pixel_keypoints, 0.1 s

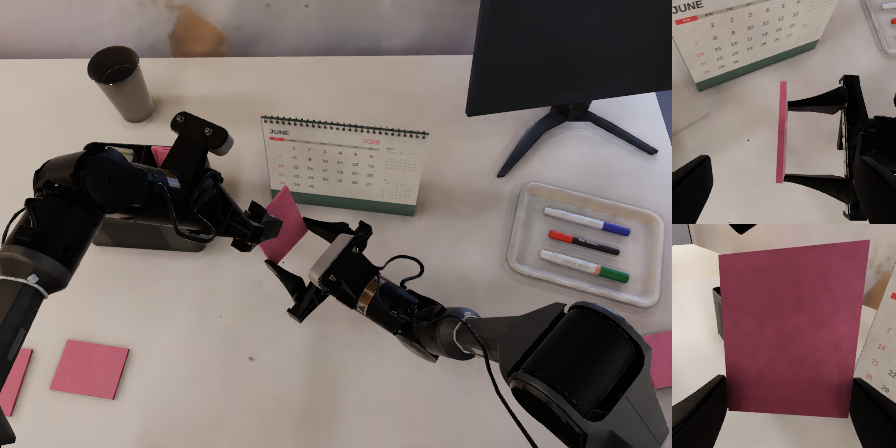R -61 30 785, -78 -45 43, 60 -72 34, 74. L -113 -15 689, 50 10 86, 78 40 -49, 89. Camera 849, -2 -44 -90

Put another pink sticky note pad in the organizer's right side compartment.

R525595500438564502475500498 L344470519447518514384466517
